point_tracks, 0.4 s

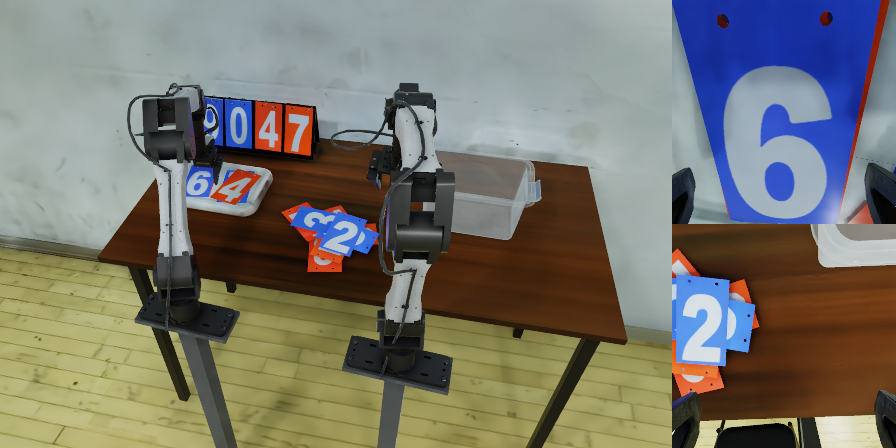R 143 -78 1159, 5 51 86, 97 19 -17, 98. L -376 -125 1476, -8 76 64, 100 8 3, 97. Camera 943, 0 -74 -68
0: (406.4, 152.2, 1.056)
1: (375.7, 182.4, 1.169)
2: (430.3, 192.2, 1.149)
10: (193.9, 140.3, 1.399)
11: (219.3, 180.1, 1.478)
12: (176.2, 176.4, 1.475)

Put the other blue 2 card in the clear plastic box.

0: (387.0, 160.4, 1.105)
1: (359.8, 192.4, 1.214)
2: (411.7, 203.2, 1.189)
10: (192.3, 131.6, 1.384)
11: (218.1, 172.0, 1.463)
12: (174.5, 168.3, 1.460)
